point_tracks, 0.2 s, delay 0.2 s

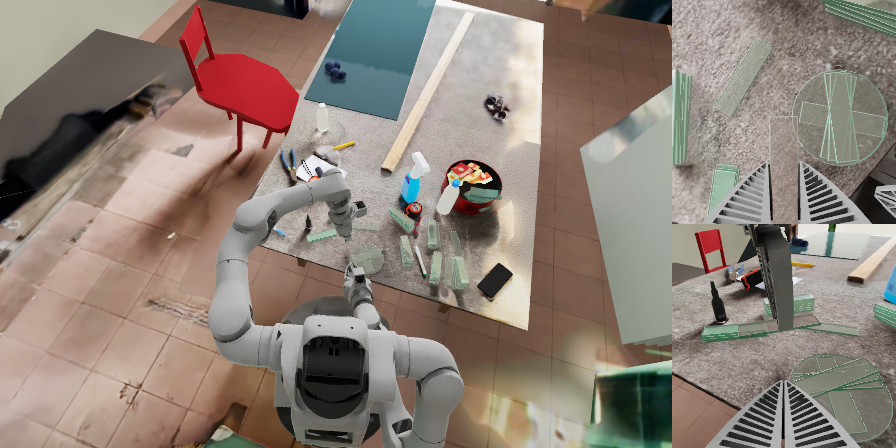R 60 164 1375, -12 -45 89, 99 -11 8, 0. L 40 56 1416, 11 46 88, 41 79 -46, 26. Camera 1323, 2 -52 -85
0: (356.6, 284.3, 1.269)
1: (348.7, 266.3, 1.374)
2: (353.8, 265.7, 1.376)
10: (343.2, 224.1, 1.310)
11: (348.4, 242.6, 1.405)
12: (343.5, 233.3, 1.427)

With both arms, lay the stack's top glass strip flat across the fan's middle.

0: (356.6, 284.4, 1.269)
1: (348.7, 266.3, 1.374)
2: (353.8, 265.7, 1.376)
10: (355.3, 230.4, 1.299)
11: (359.5, 247.3, 1.397)
12: (355.0, 240.1, 1.413)
